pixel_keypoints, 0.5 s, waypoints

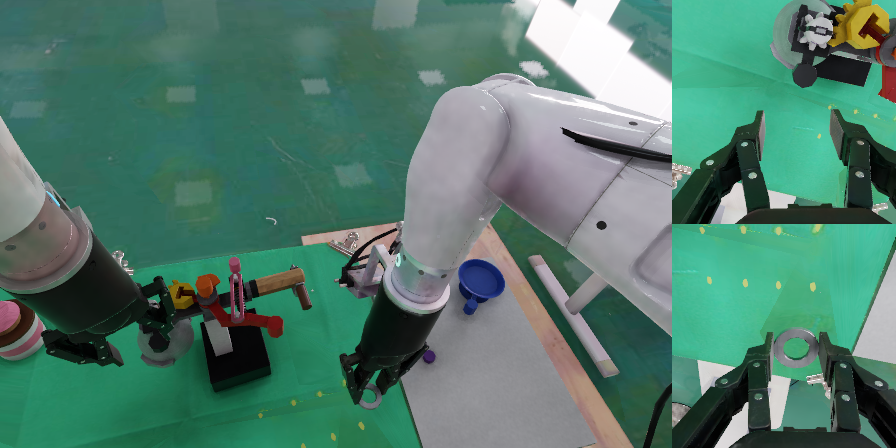R 46 236 589, -16 73 66, 92 -13 37, 37. L -239 147 509, -7 54 84, 83 -43 35, 53. Camera 763, 7 -65 -75

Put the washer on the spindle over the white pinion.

R520671405484756413514741412 L270640479337671483281743457
